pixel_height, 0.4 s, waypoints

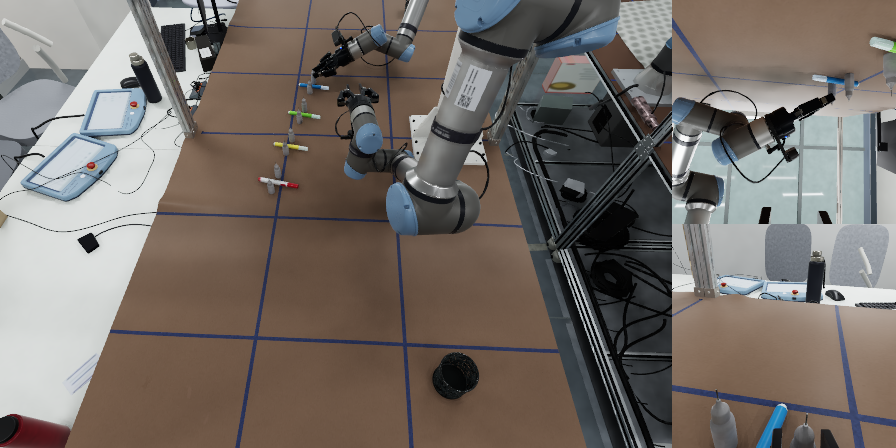R -89 955 1465, -87 48 -11, -13 -1 99, 34. L 61 790 1123, -12 12 99, -99 1 -13, 40. Camera 1006, 0 82 57, 100 0 0

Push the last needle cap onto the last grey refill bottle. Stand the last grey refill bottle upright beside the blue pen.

R316068071501500500513 L354088216
